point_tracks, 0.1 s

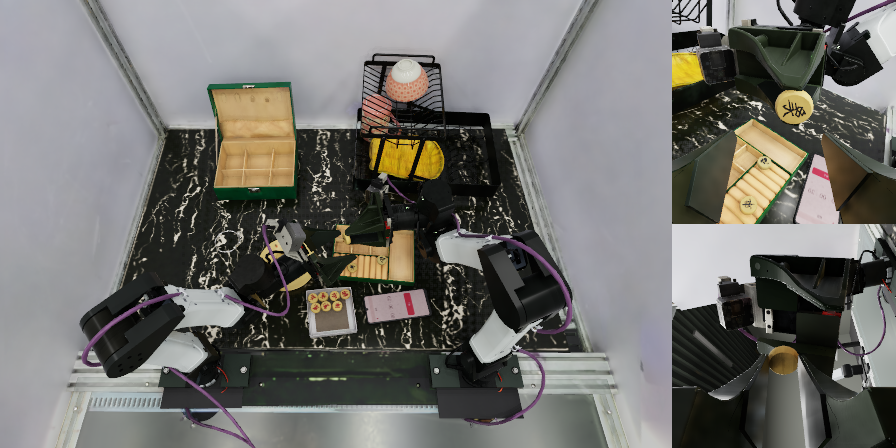R 32 22 817, -99 10 -6, 3 69 72, 25. L 13 44 837, 84 -54 6, 46 64 -62, 72. Camera 950, -1 -51 -86
0: (407.8, 228.8, 0.823)
1: (351.1, 227.2, 0.801)
2: (351.1, 241.7, 0.833)
10: (294.6, 275.8, 0.829)
11: (352.4, 259.6, 0.809)
12: (332.2, 230.9, 0.865)

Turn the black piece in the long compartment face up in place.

0: (407.8, 228.8, 0.824)
1: (351.1, 229.0, 0.804)
2: (351.1, 240.1, 0.829)
10: (296.3, 272.2, 0.813)
11: (353.3, 253.4, 0.780)
12: (333.7, 224.2, 0.836)
